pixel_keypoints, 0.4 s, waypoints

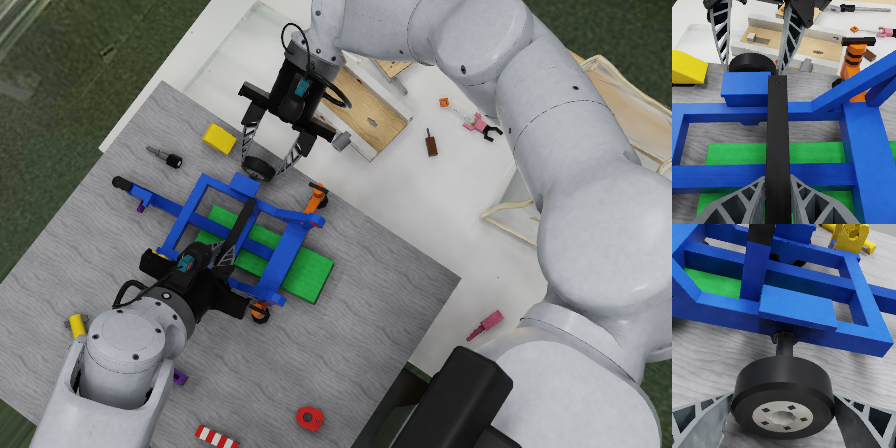R -106 -83 1127, -48 82 32, -88 -46 -14, 47. L -144 36 1043, 31 -46 83, 90 42 -10, 12. Camera 1240, 0 -23 -97

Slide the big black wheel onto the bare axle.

R464307500430423496417412502 L347616500397546500383536499
